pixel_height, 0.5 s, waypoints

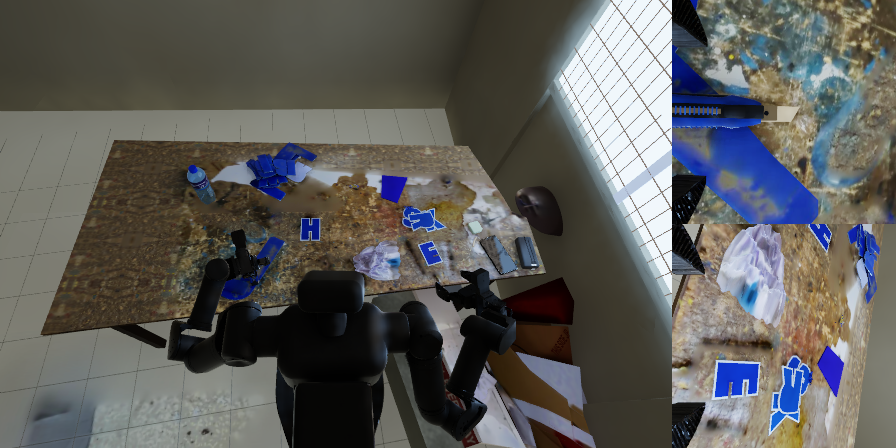R 438 1219 471, -35 60 72, 91 2 42, 105. L -325 1348 561, -11 94 33, 95 0 32, 105. Camera 1384, 2 87 50, 100 -2 0

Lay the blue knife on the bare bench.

L252267033500501500477
